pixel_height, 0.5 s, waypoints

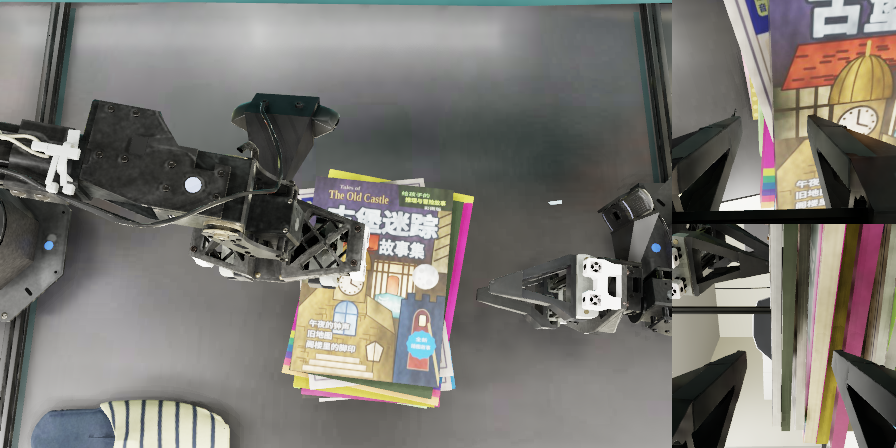R 157 628 95, -99 0 13, 0 100 0, 47. L -45 601 115, 15 99 -2, 98 -15 -12, 35. Camera 809, -2 97 25, 100 2 0

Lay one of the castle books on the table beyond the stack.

R499288181500500500499 L300267193501499502501
